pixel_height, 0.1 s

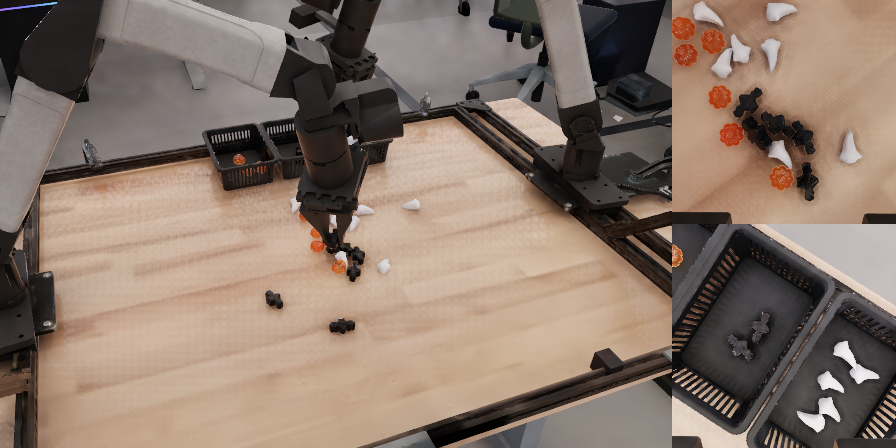R 26 464 1034, -28 94 20, 61 1 79, 16. L -4 502 687, 14 91 39, 96 -3 -29, 18. Camera 595, 0 57 82, 100 0 0

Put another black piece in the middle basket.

R356104105499440494484 L313217102501506500482
